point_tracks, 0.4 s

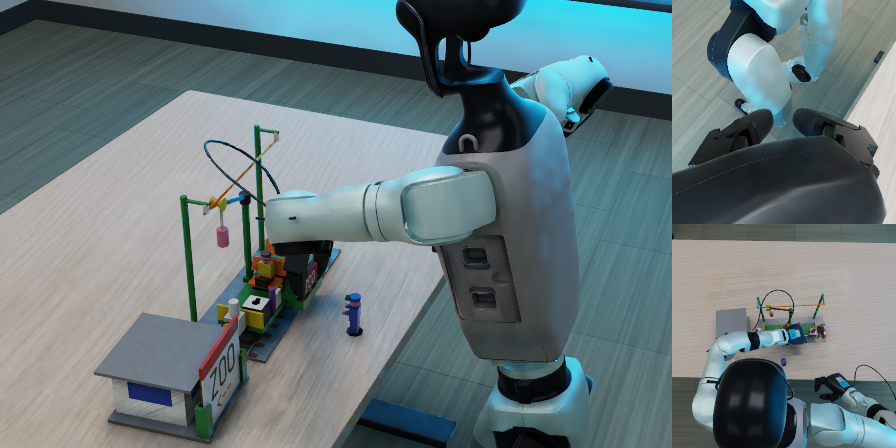R 201 66 1503, 13 97 -18, -98 10 -17, 18, tips -10 69 125, -9 94 123, -47 42 56. L -37 81 1491, -4 92 38, 34 -35 88, 66, tips 15 41 127, 17 118 132, 46 40 54. Camera 861, 0 -87 -50
0: (458.0, 190.2, 1.525)
1: (482.1, 266.5, 1.506)
2: (457.8, 269.1, 1.499)
3: (-0.010, 0.069, 0.125)
4: (-0.009, 0.094, 0.123)
5: (-0.047, 0.042, 0.056)
10: (313.7, 203.4, 1.445)
11: (321.2, 267.5, 1.529)
12: (300.4, 290.3, 1.453)
13: (0.015, 0.041, 0.127)
14: (0.017, 0.118, 0.132)
15: (0.046, 0.040, 0.054)

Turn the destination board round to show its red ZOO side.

0: (457.9, 190.2, 1.524)
1: (483.9, 266.4, 1.506)
2: (455.8, 269.4, 1.499)
10: (313.6, 203.4, 1.445)
11: (316.8, 272.3, 1.512)
12: (305.0, 285.2, 1.470)
